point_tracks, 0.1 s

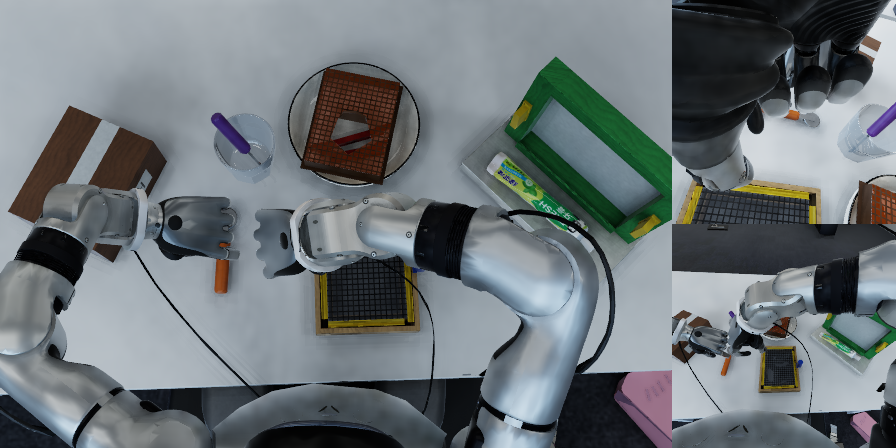R -28 41 807, 38 24 89, 92 -8 -38, 30, tips 5 -71 137, 4 -115 136, 13 -74 87, 27 -78 83, 40 -81 75. L -159 32 910, -1 25 97, 100 3 0, 31, tips -5 73 134, -6 118 133, 5 79 82, 19 82 79, 34 82 75. Camera 947, 0 -25 -97
0: (260.1, 236.4, 0.700)
1: (290.9, 261.7, 0.817)
2: (331.8, 259.1, 0.798)
3: (0.005, -0.071, 0.137)
4: (0.004, -0.115, 0.136)
5: (0.013, -0.074, 0.087)
6: (0.027, -0.078, 0.083)
7: (0.040, -0.081, 0.075)
10: (192.9, 225.0, 0.794)
11: (230.4, 249.4, 0.910)
12: (190.3, 248.4, 0.910)
13: (-0.005, 0.073, 0.134)
14: (-0.006, 0.118, 0.133)
15: (0.005, 0.079, 0.082)
16: (0.019, 0.082, 0.079)
17: (0.034, 0.082, 0.075)

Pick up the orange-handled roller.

0: (261.4, 224.6, 0.679)
1: (262.4, 238.9, 0.801)
2: (311.7, 245.6, 0.792)
4: (0.004, -0.116, 0.136)
10: (192.9, 225.0, 0.794)
11: (231.7, 249.6, 0.910)
12: (189.1, 248.5, 0.910)
13: (-0.004, 0.074, 0.134)
14: (-0.006, 0.117, 0.133)
